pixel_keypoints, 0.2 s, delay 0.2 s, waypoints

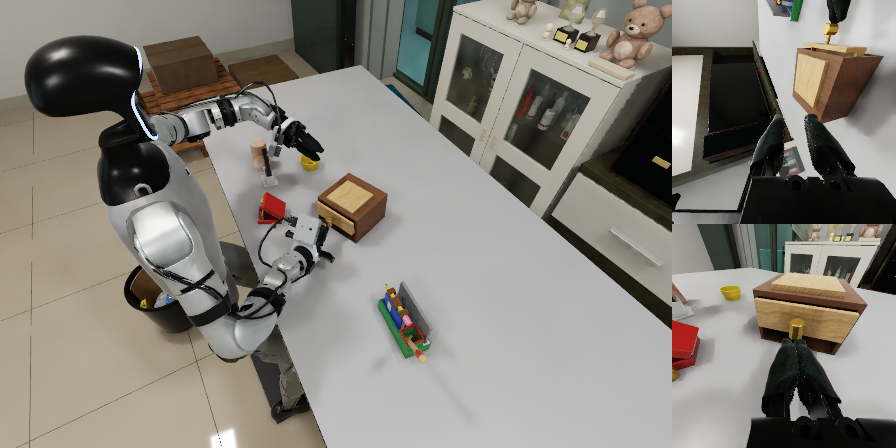R -29 14 885, 42 -53 74, 90 31 -29, 0. L -46 -172 892, 78 63 -5, -32 46 83, 20. Camera 719, 0 -67 -74

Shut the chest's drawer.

R466549499486502497494506497 L444351499479402496484390503
